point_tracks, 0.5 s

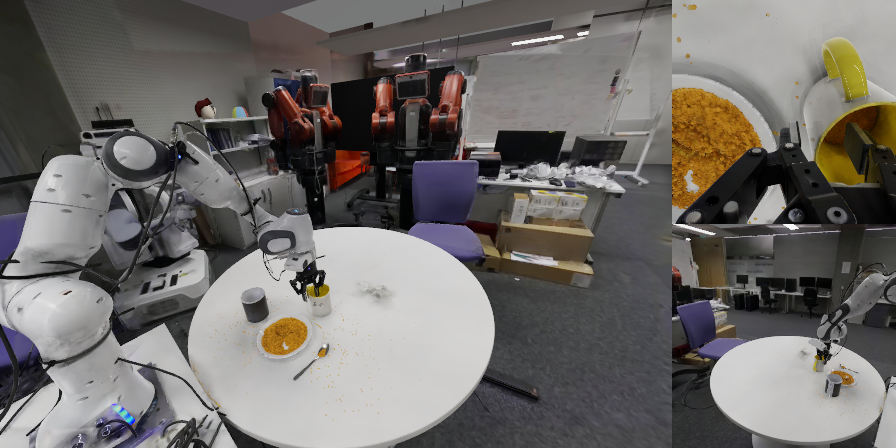R -94 270 929, 9 91 40, 89 -25 37, 40. Camera 696, -8 -91 -41
0: (306.5, 269.4, 0.881)
1: (303.3, 299.2, 0.918)
2: (318.3, 293.4, 0.941)

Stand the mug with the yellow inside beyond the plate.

0: (305.5, 268.5, 0.878)
1: (302.3, 298.3, 0.916)
2: (317.3, 292.7, 0.938)
